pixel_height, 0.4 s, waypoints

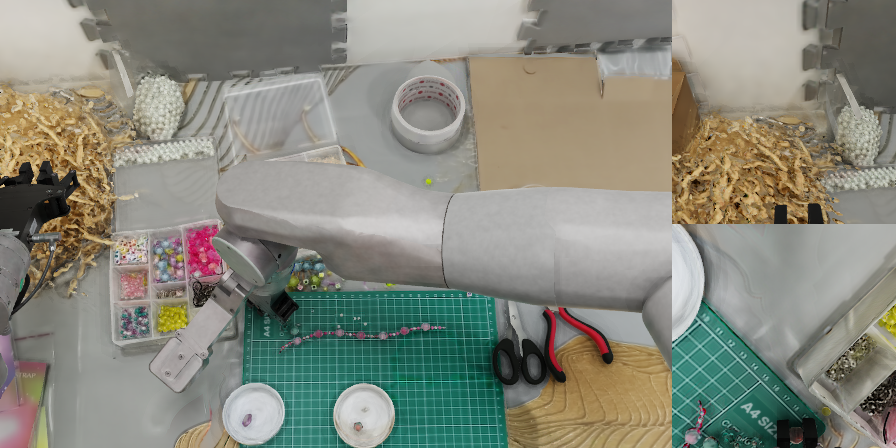R -91 845 270, -13 99 5, -78 -13 62, 8. L -316 697 363, -8 50 86, 100 1 8, 13. Camera 859, 0 92 40, 100 0 0

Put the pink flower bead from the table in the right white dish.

R258301025500500500494 L036175162500500500501
